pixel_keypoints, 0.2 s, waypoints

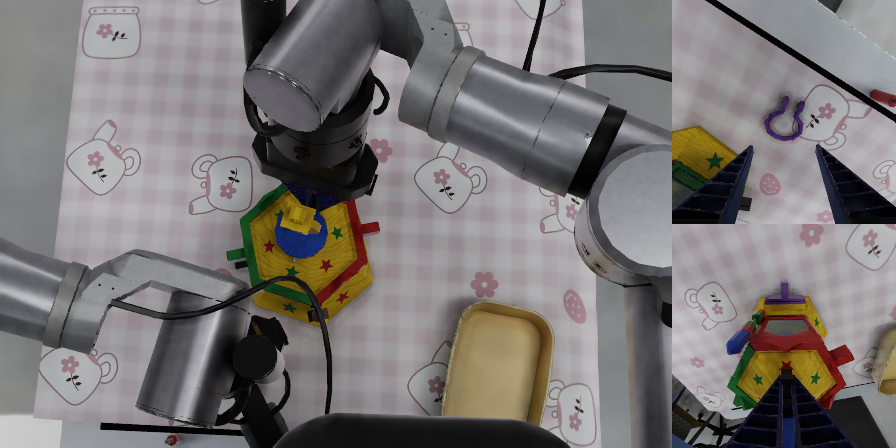R -24 -23 826, -4 33 94, 95 31 -6, 11. L -116 164 899, 1 28 96, -88 46 -12, 64. Camera 968, 0 -21 -98

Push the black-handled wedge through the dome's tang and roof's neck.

R480399500460459500497476500 L387689499368735499436680500
